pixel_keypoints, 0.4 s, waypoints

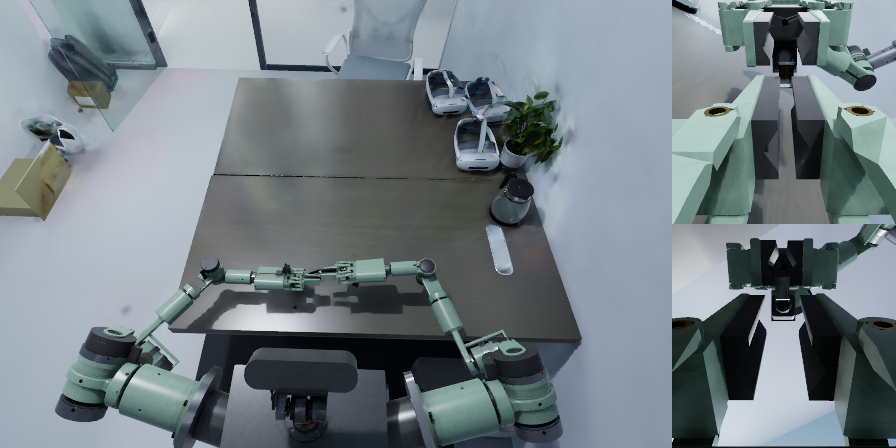R -34 164 1230, -100 7 7, -3 44 -90, 17. L -68 187 1242, 100 3 -2, -3 44 -90, 6. Camera 1249, 1 -56 -83

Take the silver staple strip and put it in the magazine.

R525570499489566503488579496 L444581500479586504480581496
